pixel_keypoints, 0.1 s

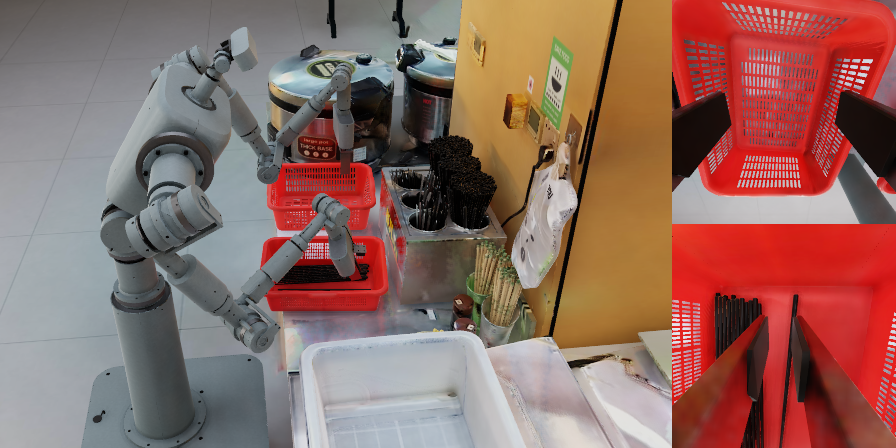R 53 137 2007, 29 62 73, 6 75 -66, 18. L 22 -194 2272, 0 83 56, 14 55 -82, 88. Camera 1320, 0 -83 -56

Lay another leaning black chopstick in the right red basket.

R502533488518559488519571491 L507358499509420501505398497
